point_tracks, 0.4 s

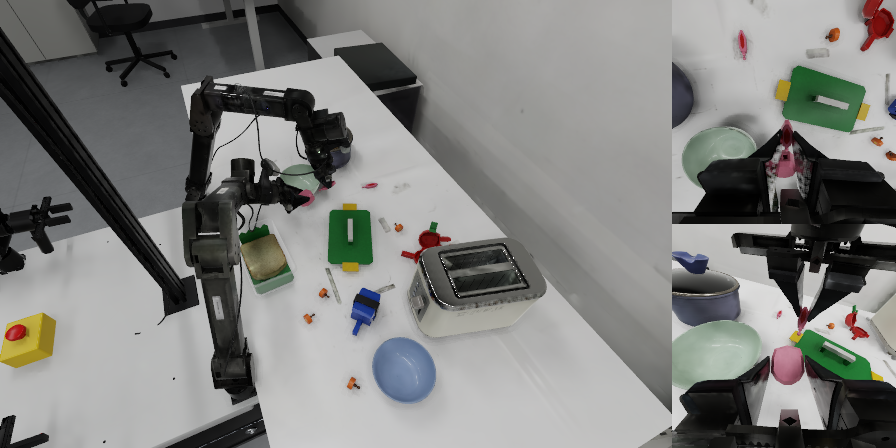R -98 -83 980, 84 -2 55, 48 51 -71, 44. L -24 -118 966, 24 67 70, 23 66 -71, 15. Camera 798, 0 -63 -78
0: (263.3, 194.4, 0.915)
1: (298.2, 190.6, 1.003)
2: (307.1, 200.5, 0.957)
10: (316.2, 148.7, 0.881)
11: (329.1, 186.7, 0.954)
12: (326.5, 179.7, 0.978)

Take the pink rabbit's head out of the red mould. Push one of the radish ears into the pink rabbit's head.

0: (263.3, 194.3, 0.914)
1: (301.2, 193.8, 0.987)
2: (303.9, 196.9, 0.972)
10: (312.6, 151.1, 0.883)
11: (325.9, 186.9, 0.961)
12: (324.3, 182.9, 0.975)
